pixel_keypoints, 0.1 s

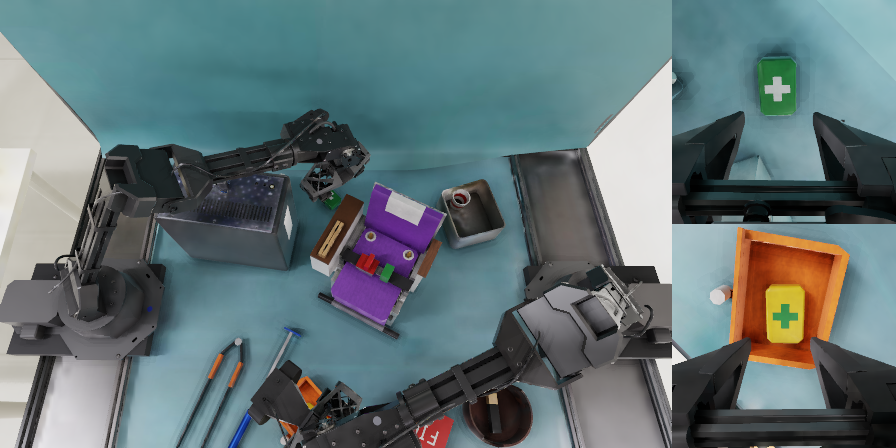R -34 346 700, -17 33 93, 60 -72 36, 45. L -9 -82 906, -10 29 95, 77 -58 26, 53. Camera 860, 0 -42 -91

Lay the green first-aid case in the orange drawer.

R487810548467820541491769541 L499420539507438535480468533
